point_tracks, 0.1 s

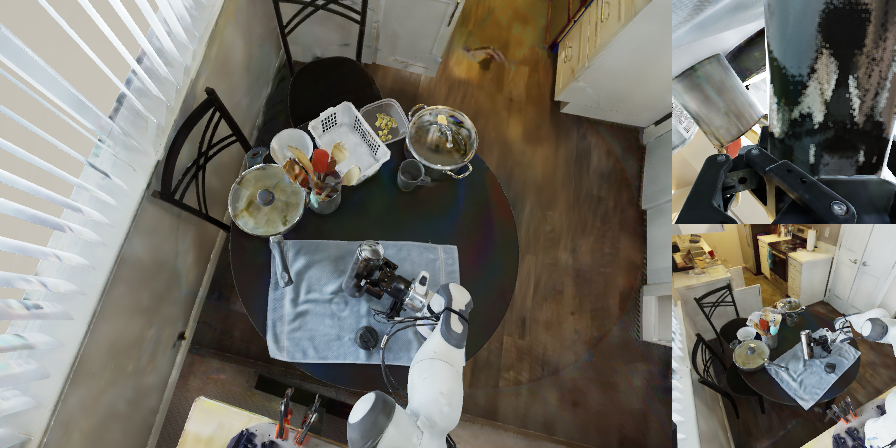R 80 133 1097, -85 -49 18, -46 54 -70, 86. Camera 1228, -1 -26 -96
0: (394.3, 285.4, 1.075)
1: (367.7, 255.7, 1.134)
2: (354.0, 276.6, 1.060)

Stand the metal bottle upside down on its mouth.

0: (394.3, 285.0, 1.056)
1: (362.4, 262.2, 1.106)
2: (358.1, 268.3, 1.044)
